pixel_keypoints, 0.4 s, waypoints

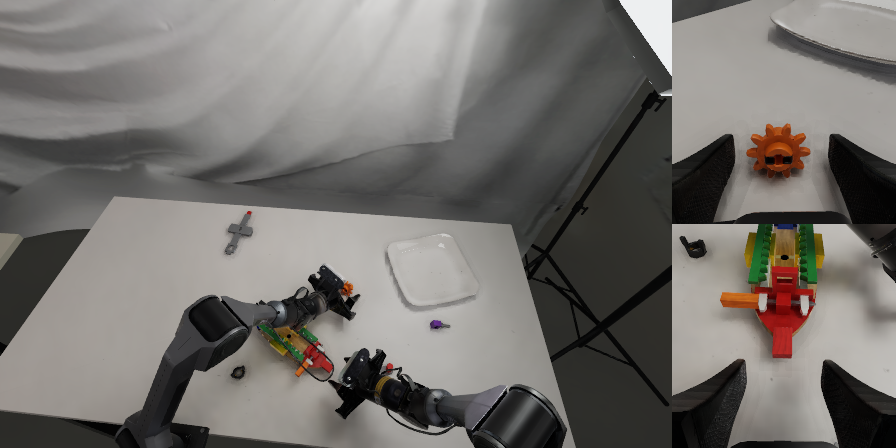R 13 349 833, -63 5 78, 59 -62 52, 56. L 29 185 1008, 59 -11 80, 70 57 -44, 72. Camera 919, 3 -64 -77

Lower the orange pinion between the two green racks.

R542745500495744498516700502 L484615500521612503500584499
